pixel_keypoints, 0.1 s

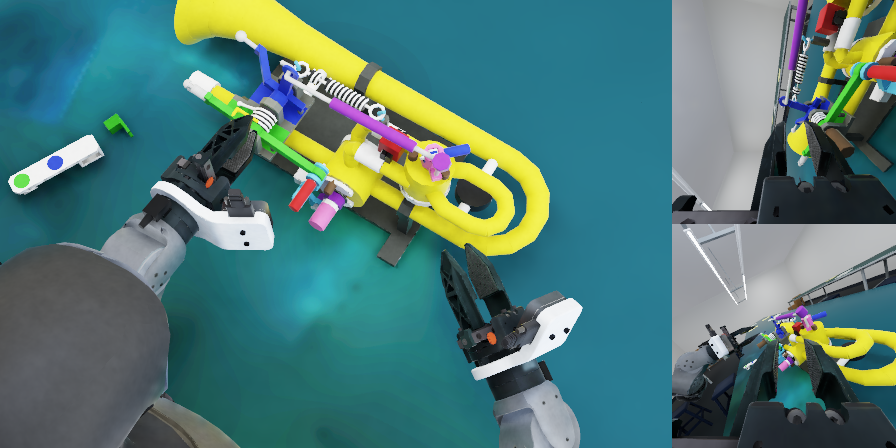R 115 33 806, -38 -90 19, 77 -20 61, 26. L -84 -87 847, 54 -74 41, 10 54 84, 20. Camera 949, 0 -36 -93

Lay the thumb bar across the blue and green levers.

R677733500607559501637545498 L309487494392373494383337501
